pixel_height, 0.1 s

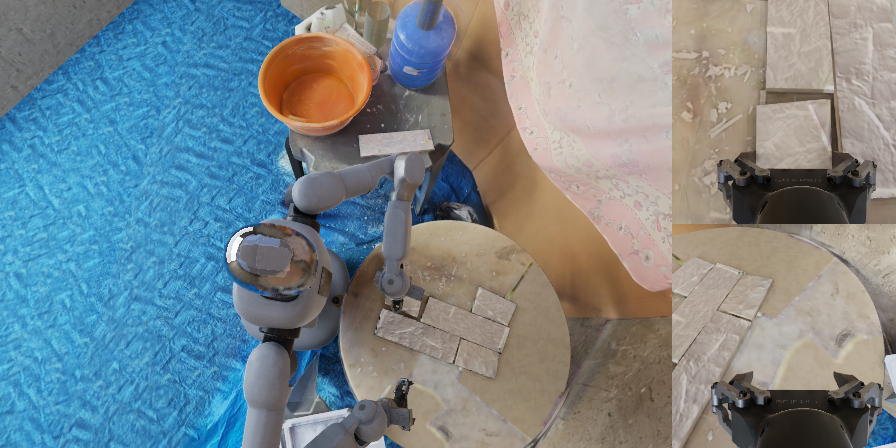R 254 1339 -262, 58 82 -1, -1 -1 -100, 102. L 255 1468 71, 27 96 -11, -37 -1 -93, 96. Camera 1532, 0 97 24, 100 0 0

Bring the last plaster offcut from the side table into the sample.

R415400192 L404297059501500500480
